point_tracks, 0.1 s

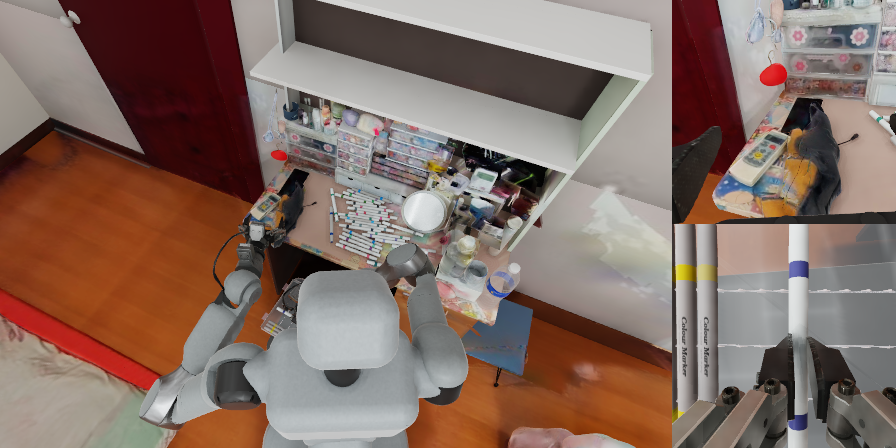R -167 370 1509, -31 38 87, 48 -72 49, 12. L -227 -29 1248, 9 -67 74, 100 9 -4, 100. Camera 1235, 2 -56 -83
0: (301.2, 311.3, 1.405)
1: (292.0, 320.1, 1.502)
2: (296.3, 313.4, 1.517)
10: (258.5, 240.8, 1.160)
11: (285.2, 216.8, 1.246)
12: (249.2, 213.7, 1.251)

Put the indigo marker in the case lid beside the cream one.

0: (300.9, 311.7, 1.406)
1: (290.8, 322.1, 1.499)
2: (296.8, 312.6, 1.521)
